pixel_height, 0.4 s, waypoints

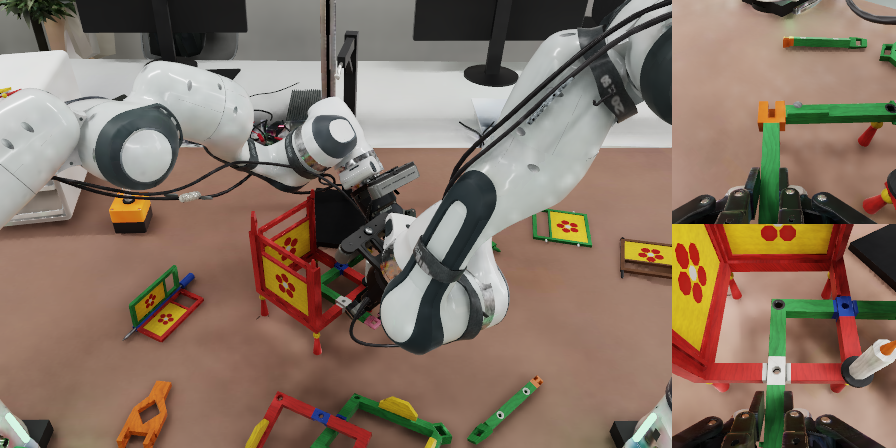R 44 734 752, -39 84 37, 67 -2 74, 16. L 148 740 898, 50 69 -53, -73 0 -68, 16. Camera 817, 0 59 81, 100 -1 0

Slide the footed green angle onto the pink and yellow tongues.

R358309083500500500484 L406259079500501500485
